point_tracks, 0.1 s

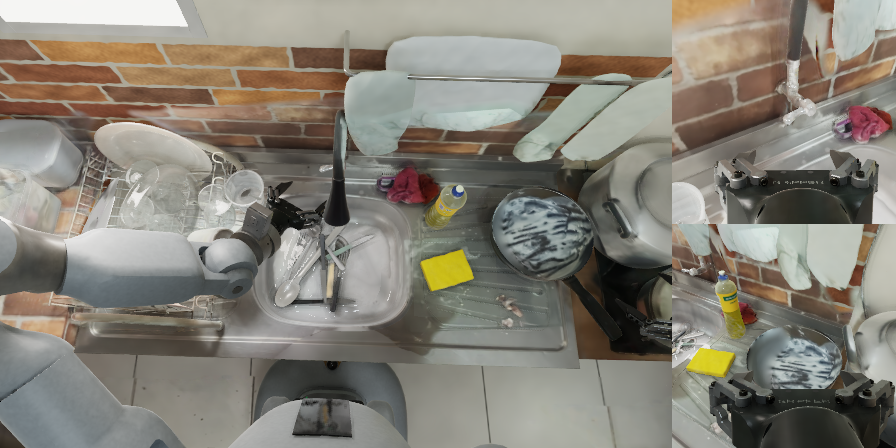R 569 117 762, -38 -51 78, 88 -45 13, 102. L -62 -73 919, 42 -50 76, 86 49 -15, 90. Camera 1127, 0 -29 -96
0: (706.0, 331.0, 0.669)
1: (611.5, 301.0, 0.754)
2: (662.0, 270.8, 0.771)
10: (281.1, 217.8, 0.828)
11: (329.3, 203.6, 0.910)
12: (288.4, 180.5, 0.927)

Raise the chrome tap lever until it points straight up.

10: (287.4, 211.0, 0.845)
11: (329.3, 194.5, 0.930)
12: (298.0, 177.2, 0.942)
